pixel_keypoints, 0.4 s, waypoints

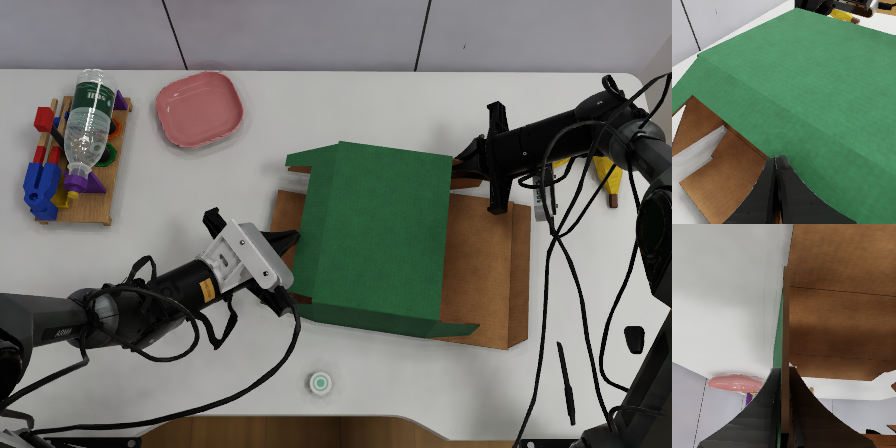R 172 -78 880, -70 20 68, -8 93 -36, 2. L -61 20 794, 69 -35 63, 63 72 -29, 0. Camera 856, 1 -39 -92

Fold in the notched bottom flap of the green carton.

R692388504618415504617430506 L375581486455536488445518489
